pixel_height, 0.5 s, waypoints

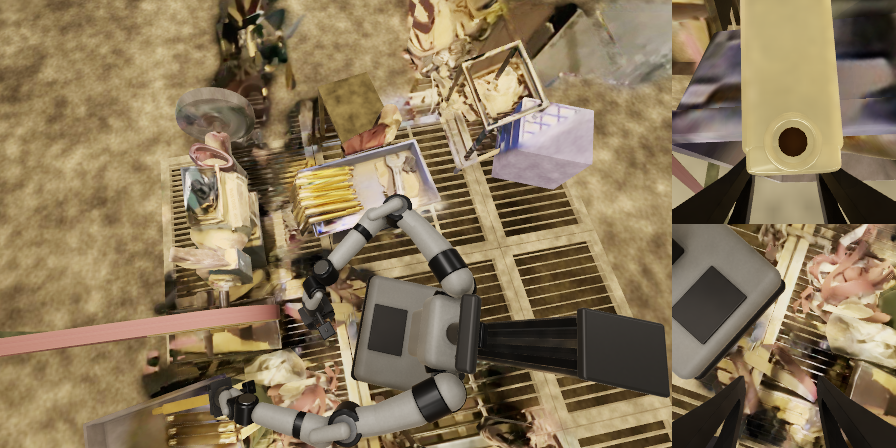R -43 1179 33, 25 87 -43, -86 -1 -50, 49. L -404 1238 -201, -61 78 -14, 24 1 -97, 41. Camera 1779, 0 95 31, 100 0 0

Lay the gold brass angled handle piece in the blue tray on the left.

R323323600500500500501 L218397578499500498501
